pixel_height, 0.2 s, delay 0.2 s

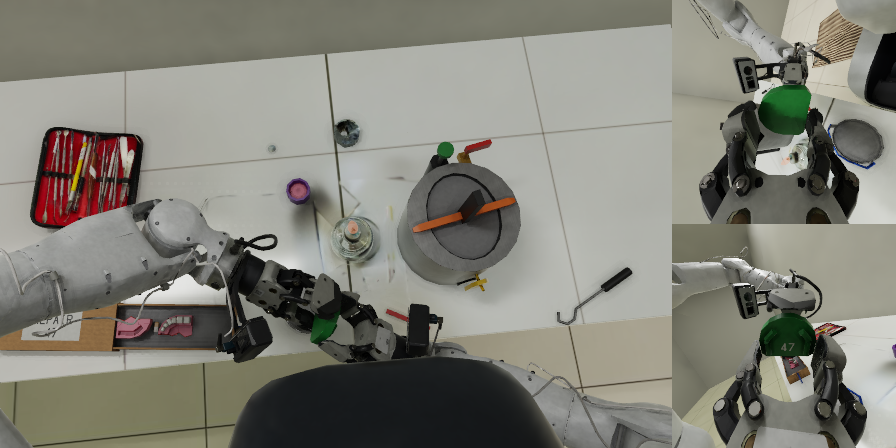R -13 820 68, -80 -48 35, 14 42 90, 74. L -20 807 77, 85 35 -39, -48 81 -33, 62. Camera 993, 0 97 26, 100 0 0

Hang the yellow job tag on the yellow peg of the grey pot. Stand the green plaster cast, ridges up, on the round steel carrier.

R328320172500500500490 L323313185500500500515
